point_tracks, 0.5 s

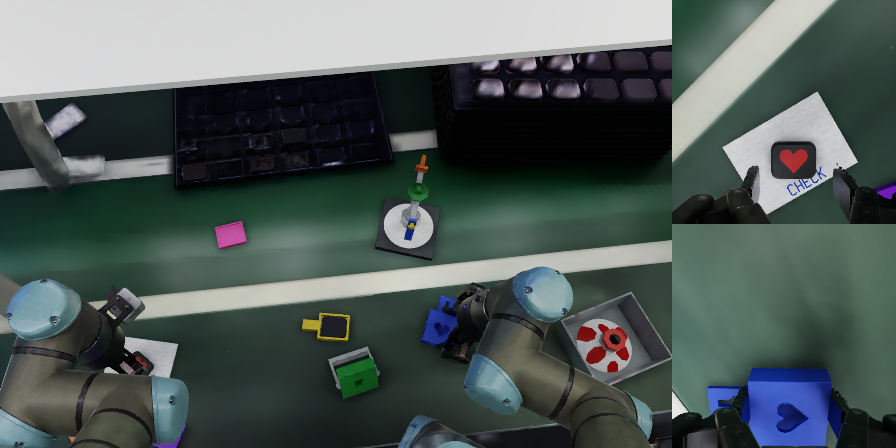R 204 197 1020, -24 34 91, -33 85 -40, 62. L -360 236 954, 1 43 90, 79 55 -26, 63. Camera 1024, 0 -43 -90
0: (477.6, 319.0, 0.911)
1: (452.4, 310.4, 1.037)
2: (441.4, 352.2, 1.004)
10: (99.7, 345.2, 0.845)
11: (143.7, 376.1, 0.943)
12: (110.6, 346.4, 0.965)

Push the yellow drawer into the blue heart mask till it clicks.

0: (478.0, 320.0, 0.908)
1: (452.2, 313.5, 1.032)
2: (442.3, 351.1, 1.002)
10: (99.7, 345.2, 0.846)
11: (143.7, 376.1, 0.943)
12: (110.6, 346.4, 0.965)
